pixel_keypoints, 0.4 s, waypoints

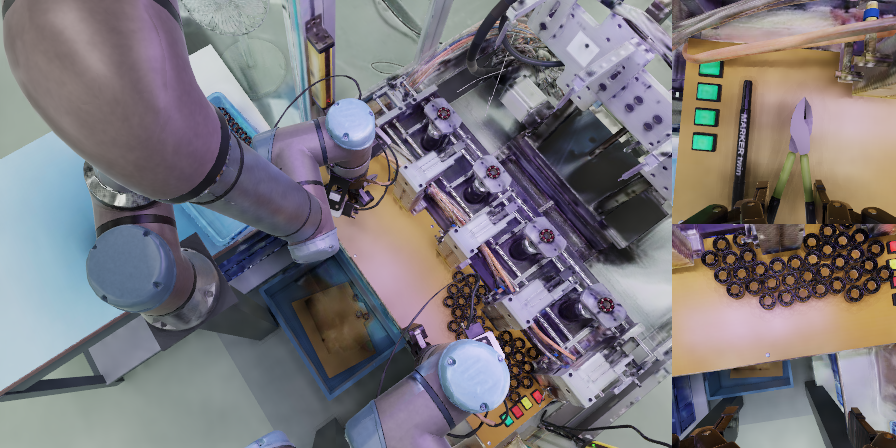R 153 255 784, 0 29 96, 41 87 -26, 88. L 23 -69 971, 0 28 96, 62 75 -22, 39. Camera 1178, 0 -28 -96

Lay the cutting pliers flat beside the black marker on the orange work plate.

R601719500571671501602763499 L519419520520455522514446513
